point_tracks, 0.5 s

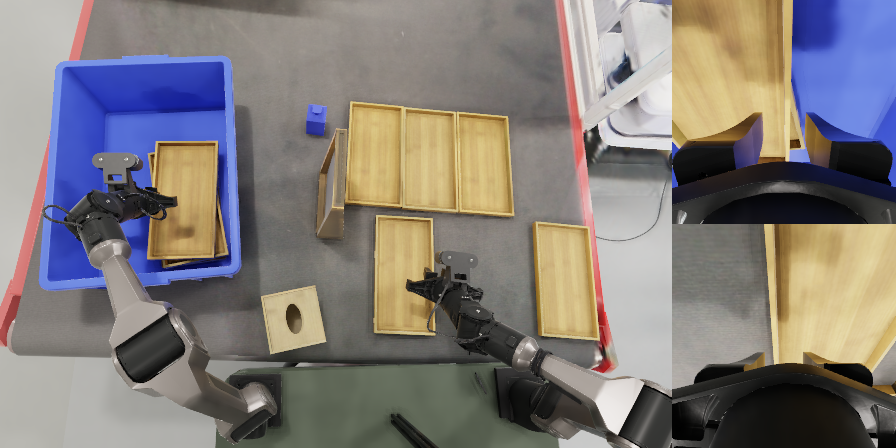R 225 113 914, -9 -25 96, -99 -7 -12, 34. L -403 -56 863, -7 -19 98, -100 1 -7, 33. Camera 952, 8 -25 -96
0: (455.7, 296.6, 0.798)
1: (447.0, 274.8, 0.917)
2: (423.9, 273.5, 0.911)
10: (122.0, 206.0, 0.745)
11: (134.4, 197.7, 0.861)
12: (159.8, 197.5, 0.864)

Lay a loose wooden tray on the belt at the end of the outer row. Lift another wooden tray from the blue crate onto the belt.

0: (456.2, 296.7, 0.803)
1: (450.8, 275.2, 0.921)
2: (427.1, 273.8, 0.918)
10: (120.1, 203.8, 0.738)
11: (131.6, 193.5, 0.852)
12: (157.9, 193.0, 0.856)
